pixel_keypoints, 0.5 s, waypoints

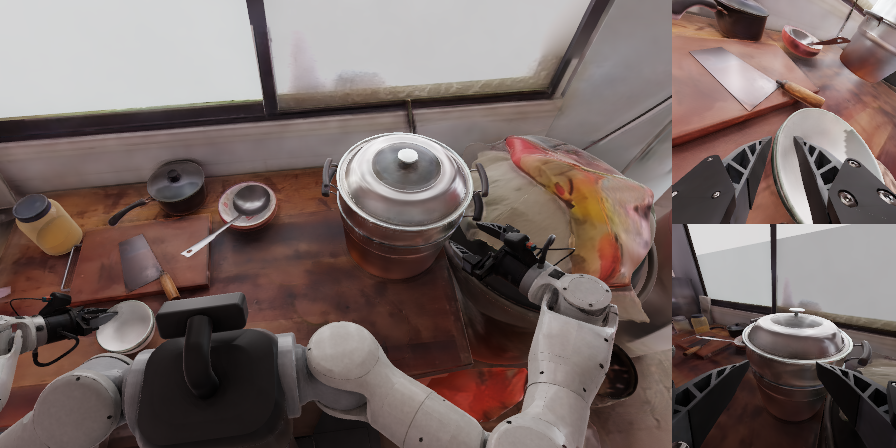R 288 30 873, -56 -48 67, 81 -49 33, 80. L -599 238 1057, 54 -6 84, 83 15 -53, 26. Camera 1073, 0 -60 -80

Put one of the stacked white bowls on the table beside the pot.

L223653501277637504270631499
